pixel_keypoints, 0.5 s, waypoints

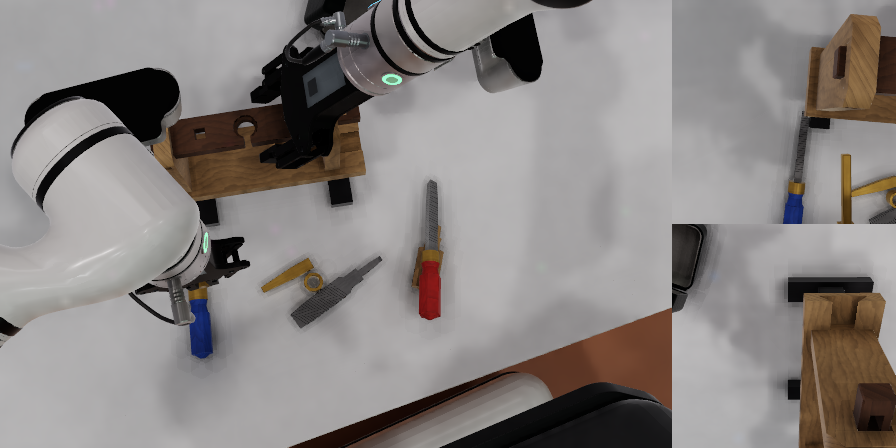R -55 -83 768, -56 24 79, 16 97 -18, 47. L -113 44 771, 1 20 98, 97 -24 4, 11. Camera 923, 0 -18 -98

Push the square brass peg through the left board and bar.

R515273504430335497434369508 L312494452353532459328539460
